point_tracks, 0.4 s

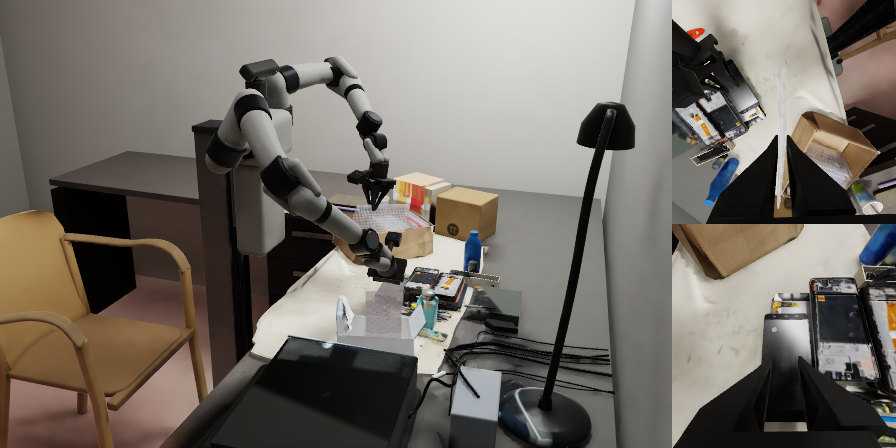R 160 160 1869, 21 45 87, 95 13 -30, 32. L 111 -52 1941, -13 97 22, -67 -25 69, 10. Camera 846, 0 -94 -34
0: (385.3, 263.1, 1.764)
1: (382.7, 278.1, 1.876)
2: (400.2, 280.9, 1.861)
10: (378.9, 167.0, 1.915)
11: (369.5, 205.4, 1.952)
12: (376.6, 207.7, 1.931)

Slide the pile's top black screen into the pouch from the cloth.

0: (386.2, 267.9, 1.779)
1: (385.2, 282.7, 1.890)
2: (399.8, 284.9, 1.877)
10: (378.9, 167.0, 1.915)
11: (370.6, 205.8, 1.948)
12: (375.3, 207.3, 1.934)
